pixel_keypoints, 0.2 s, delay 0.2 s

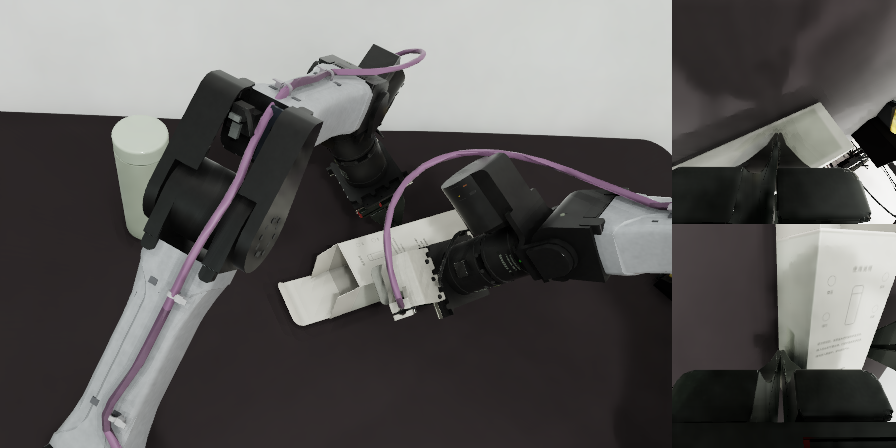R 114 76 791, -59 32 75, -32 -94 15, 0. L 80 4 842, 33 54 77, 87 -49 -3, 0. Camera 687, 17 -59 -79

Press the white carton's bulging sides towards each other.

R663552500592603499587581499 L533425501562497504549508503
